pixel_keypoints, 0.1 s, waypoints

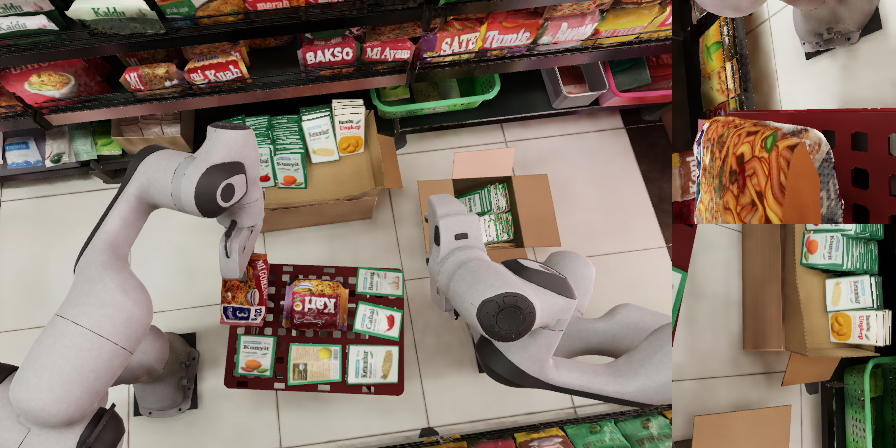R 177 31 804, -13 -30 94, -10 -94 -32, 76. L -179 83 860, -1 87 49, 5 -49 87, 41. Camera 1273, 0 -28 -96

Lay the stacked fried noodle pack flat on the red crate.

R618564499595563500594487498 L407494520415560513409583520
